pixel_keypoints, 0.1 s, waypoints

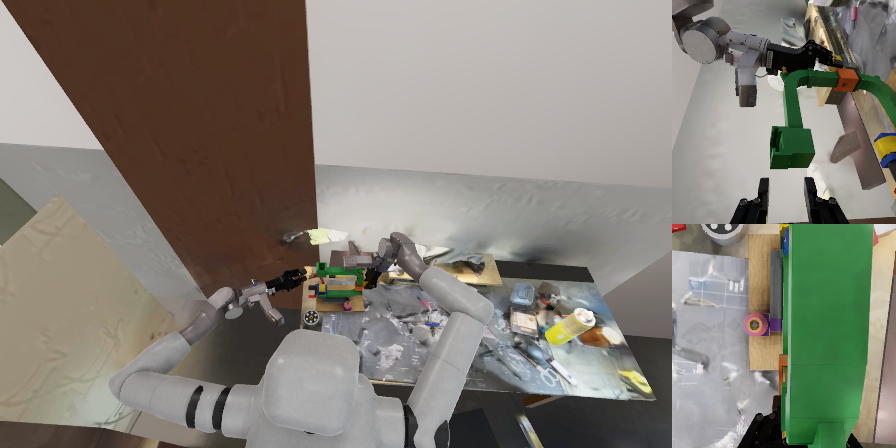R 124 242 1197, -27 63 73, -2 -76 64, 23. L -119 188 1079, 89 -26 38, -6 75 66, 32. Camera 1193, 2 -65 -76

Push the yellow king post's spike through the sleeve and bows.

R541566501531598497530579504 L436594500468583500467570500
